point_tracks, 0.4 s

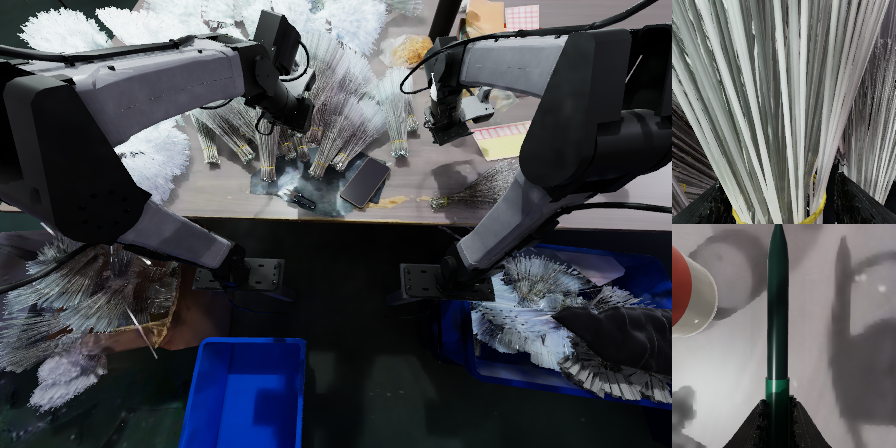R 288 -228 602, 41 15 90, 26 93 -27, 12. L -90 -250 560, 18 -10 98, 93 35 -13, 48. Camera 553, -2 -38 -92
0: (445.7, 111.4, 0.493)
1: (442.0, 133.4, 0.606)
2: (446.7, 143.3, 0.597)
10: (279.2, 102.4, 0.442)
11: (312.2, 127.2, 0.555)
12: (287.3, 119.3, 0.564)

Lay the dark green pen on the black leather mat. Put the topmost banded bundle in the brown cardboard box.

0: (445.2, 107.2, 0.434)
1: (439.6, 133.2, 0.547)
2: (443.9, 139.6, 0.542)
10: (249.1, 67.0, 0.358)
11: (287.0, 98.2, 0.473)
12: (276.4, 95.0, 0.476)
